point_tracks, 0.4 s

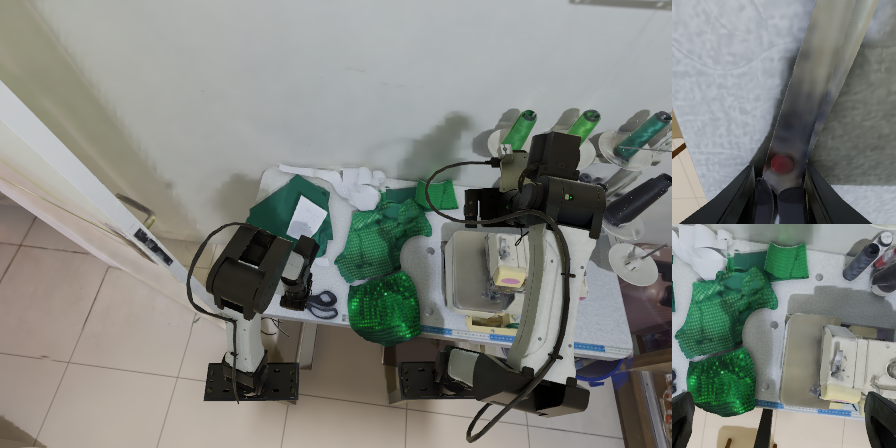R 298 -28 721, 1 -1 100, 100 -1 -1, 98. L -102 209 1057, 0 47 88, 19 -86 47, 31. Camera 1048, 0 -46 -89
0: (523.6, 207.0, 0.601)
1: (461.9, 209.8, 0.722)
2: (524.6, 209.0, 0.721)
10: (295.2, 284.7, 0.951)
11: (301.3, 290.6, 1.069)
12: (297.0, 308.0, 1.045)

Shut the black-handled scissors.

10: (295.8, 282.9, 0.952)
11: (301.8, 289.7, 1.069)
12: (298.1, 304.9, 1.048)
